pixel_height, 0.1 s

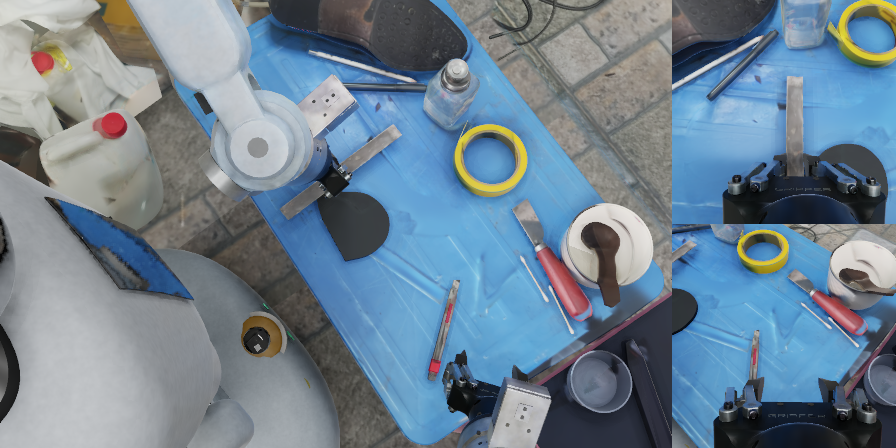R 182 891 61, 16 85 49, 96 -2 -28, 60. L 6 937 318, 26 94 21, 62 0 -78, 19. Camera 972, 0 97 25, 100 0 0

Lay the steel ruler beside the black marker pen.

R488362081500500500501 L337159033500500500481
